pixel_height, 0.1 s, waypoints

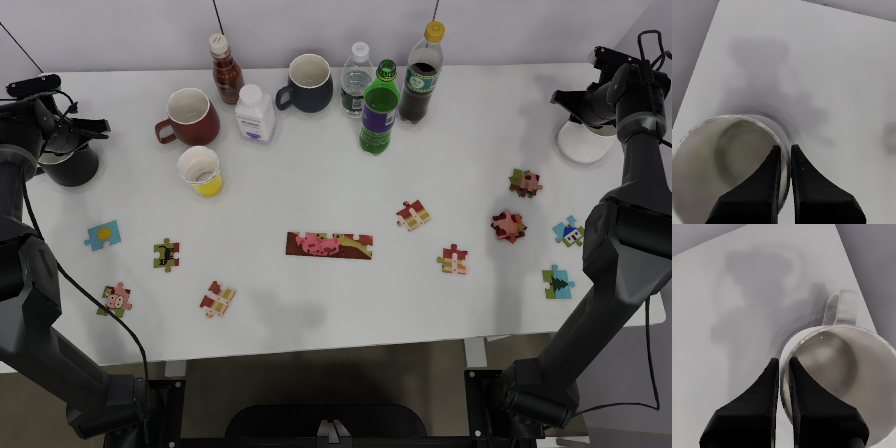R 471 772 512, 11 91 39, 94 2 -33, 7. L -451 772 449, -14 90 41, 95 1 31, 8. Camera 848, 2 94 35, 100 -2 0

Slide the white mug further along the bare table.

R576110076502497498493 L079140076500500500493
